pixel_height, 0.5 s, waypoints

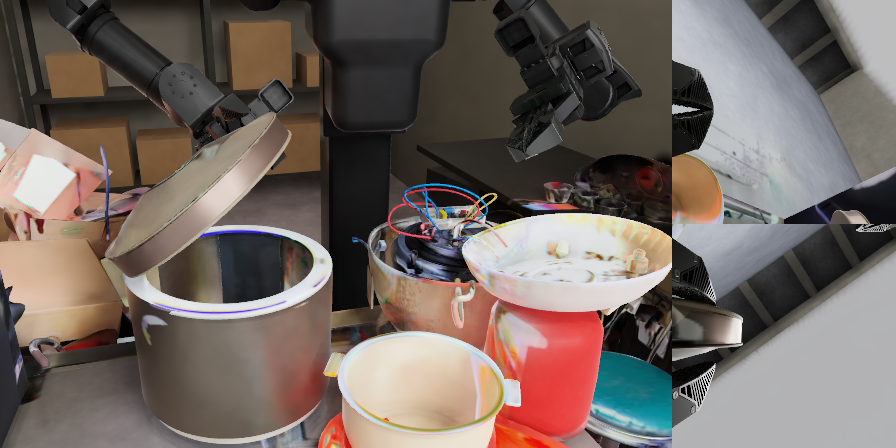R -102 175 758, 38 -25 -89, -61 -79 -4, 53. L 231 182 670, -42 21 -88, -70 54 47, 0. Camera 546, 0 38 93, 100 0 0

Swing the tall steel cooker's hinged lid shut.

R288171315493490532501 L486160361491525479500
